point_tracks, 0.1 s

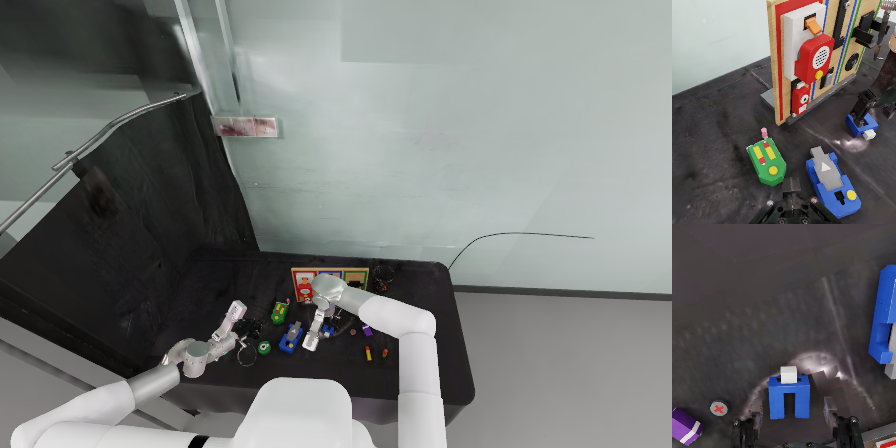R -34 387 1167, -1 67 74, -93 -29 25, 59. L -262 342 1083, 53 -17 83, 79 46 -41, 0. Camera 1186, 1 -68 -74
0: (326.7, 311.6, 1.078)
1: (336.7, 330.2, 1.157)
2: (317.5, 322.5, 1.177)
10: (233.8, 337.9, 0.983)
11: (263.3, 323.2, 1.079)
12: (259.4, 319.9, 1.087)

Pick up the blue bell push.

0: (327.2, 312.3, 1.080)
1: (337.5, 331.0, 1.158)
2: (318.1, 323.2, 1.179)
10: (233.8, 337.8, 0.983)
11: (263.4, 323.2, 1.079)
12: (259.4, 319.9, 1.087)
